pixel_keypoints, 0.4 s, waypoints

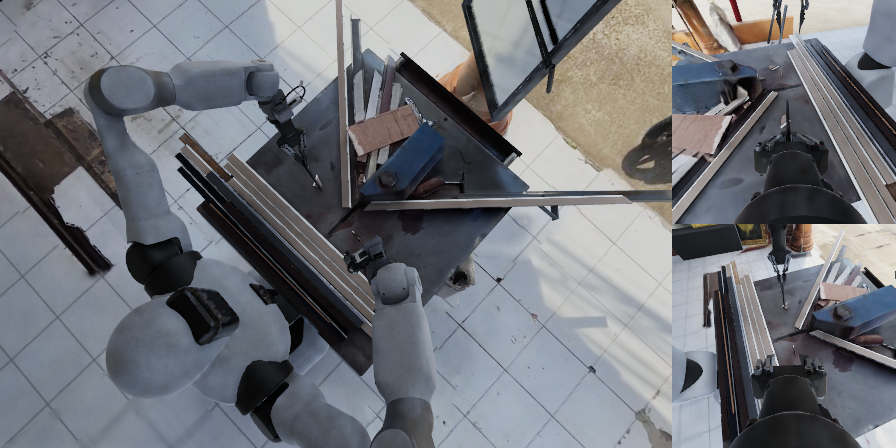R 58 63 1083, -22 -24 95, 89 -45 10, 59. L -98 -186 1215, 32 65 69, -84 53 -11, 9. Camera 1219, 0 -20 -98

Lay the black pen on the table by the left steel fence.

R534555500507544500534523500 L441339519456388519461383518
